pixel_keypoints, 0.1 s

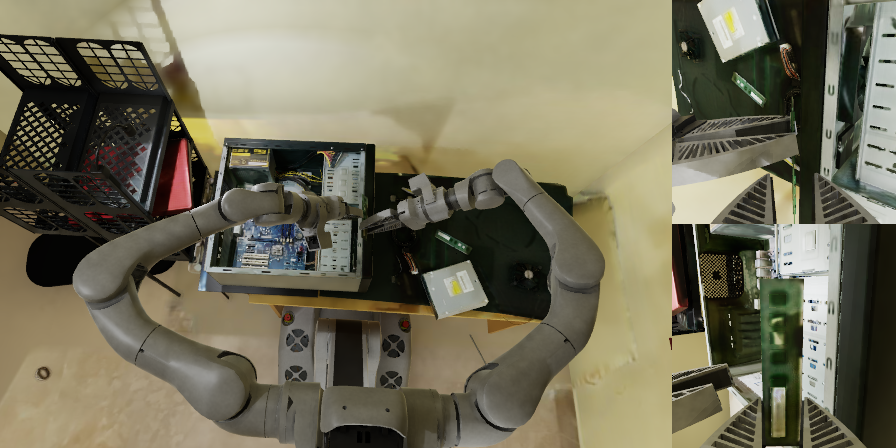R 90 9 1188, -82 29 49, 56 32 76, 28. L 50 -24 1156, 56 4 83, -82 16 55, 29. Camera 1377, 2 -35 -94

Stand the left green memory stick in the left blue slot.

R570486500528502503535508497 L497482515513489515531485512
